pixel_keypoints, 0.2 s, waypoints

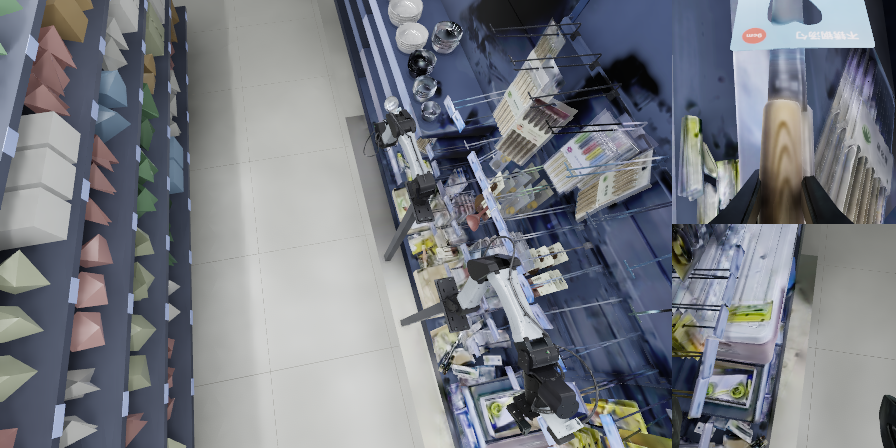R 555 543 870, 26 91 33, -94 32 -13, 98. L 336 -506 1822, 54 -40 74, 68 -32 -66, 19. Camera 1570, 0 -37 -93

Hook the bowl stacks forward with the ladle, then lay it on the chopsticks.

R700748500722783500683811499 L554375518563365520560367512
